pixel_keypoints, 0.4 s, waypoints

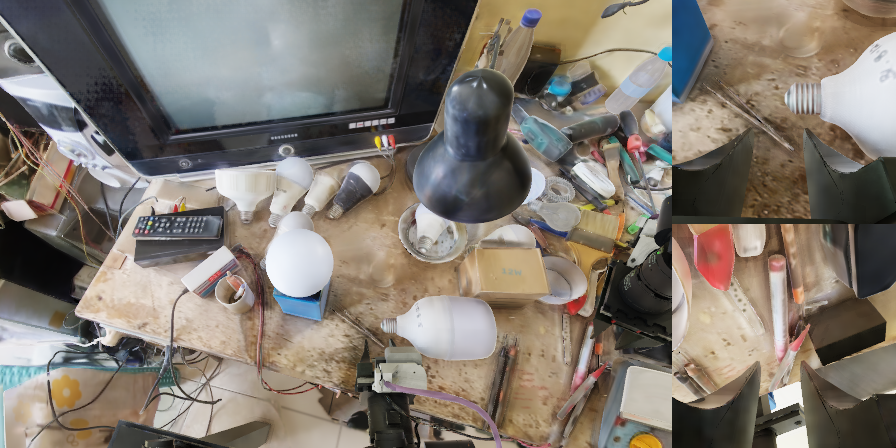R 421 171 529, 20 54 82, 83 36 -44, 30. L 71 199 563, -1 -76 65, 100 -1 1, 38. Camera 628, 0 -45 -89

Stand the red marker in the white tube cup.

R809624562746651549781686542 L551805500559680500527681500
